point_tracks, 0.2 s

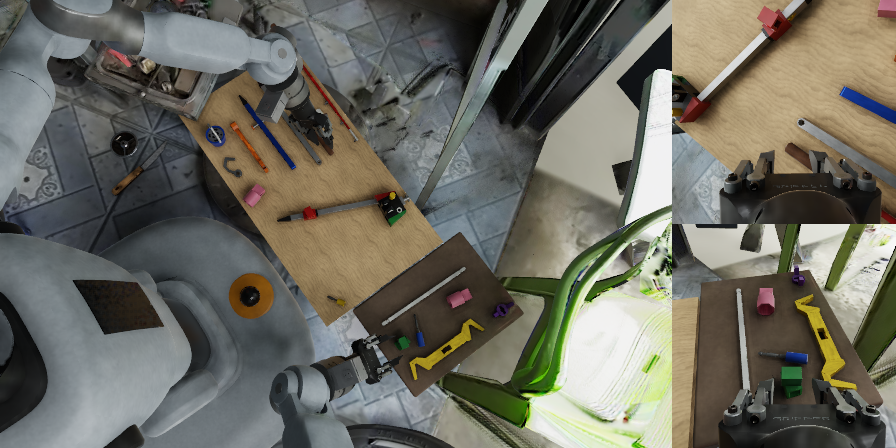R 129 268 1183, 65 -11 75, 39 90 -20, 41. L -28 -190 1286, 33 43 84, -84 -28 47, 39. Camera 1424, 0 -21 -98
0: (361.3, 363.9, 1.093)
1: (389.4, 333.8, 1.189)
2: (400.9, 360.4, 1.177)
10: (305.1, 113.7, 1.185)
11: (313.8, 141.5, 1.300)
12: (334.4, 146.7, 1.273)

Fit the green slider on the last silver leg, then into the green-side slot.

0: (361.3, 364.0, 1.093)
1: (389.2, 333.6, 1.189)
2: (401.0, 360.6, 1.177)
10: (300.4, 109.2, 1.186)
11: (307.9, 138.3, 1.301)
12: (330.3, 140.3, 1.277)
